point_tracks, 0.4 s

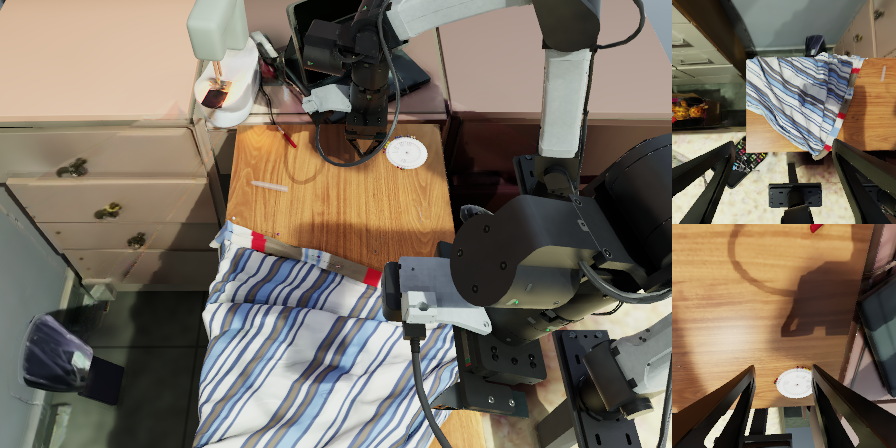R 48 -148 983, -3 55 84, 4 -84 55, 58. L 93 113 514, -47 49 73, -1 -84 55, 98. Camera 797, 0 -56 -83
0: (368.9, 87.7, 0.883)
1: (363.3, 156.6, 0.962)
2: (363.9, 122.6, 1.005)
10: (534.6, 296.2, 0.426)
11: (431.4, 289.4, 0.546)
12: (446.0, 414.1, 0.482)

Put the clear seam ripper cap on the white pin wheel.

0: (299.8, 104.5, 0.856)
1: (292.5, 166.0, 0.943)
2: (300.2, 144.0, 0.970)
10: (534.7, 296.1, 0.426)
11: (431.3, 289.3, 0.546)
12: (445.9, 414.0, 0.481)
